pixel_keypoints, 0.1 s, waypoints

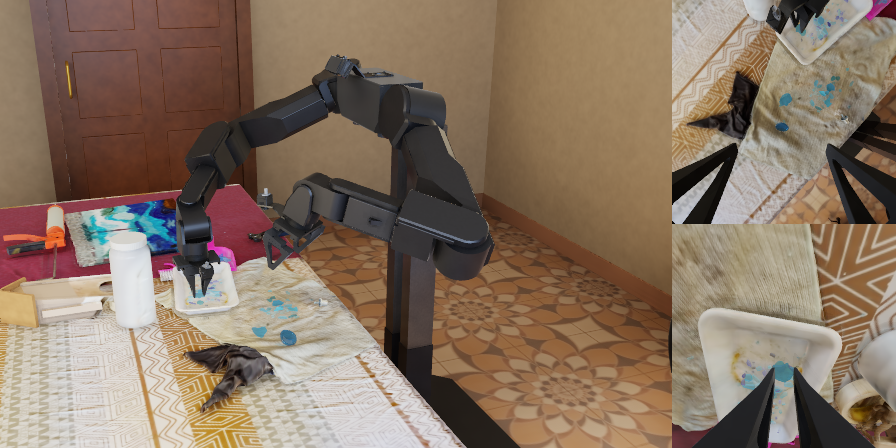R -332 164 1761, 0 94 35, -91 14 -38, 20. L -107 67 1544, -35 80 49, 47 -30 83, 99. Base. Camera 805, 0 -94 -34

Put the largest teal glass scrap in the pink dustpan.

R365509525374574524362578524 L467479501463533500435562500
